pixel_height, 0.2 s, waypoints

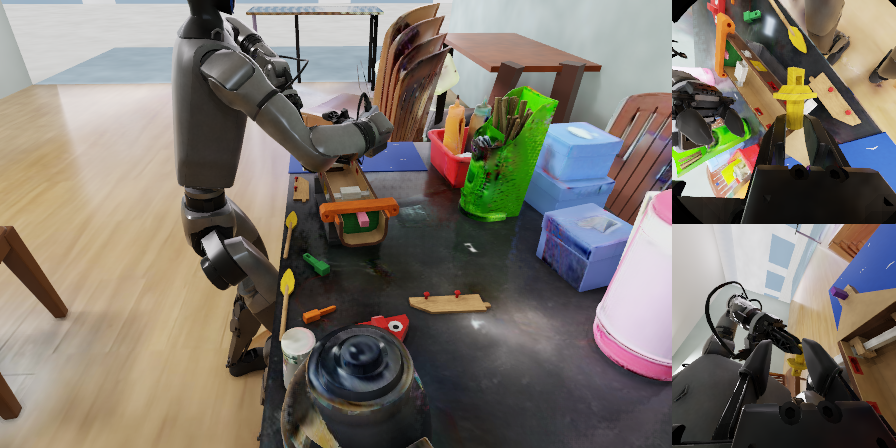R -19 324 952, -52 2 86, 26 96 14, 33. L -90 366 982, 33 79 -51, -61 60 52, 18. Camera 519, 0 54 84, 100 0 0

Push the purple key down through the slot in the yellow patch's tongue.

R327122192495496486496 L289143133496499509482
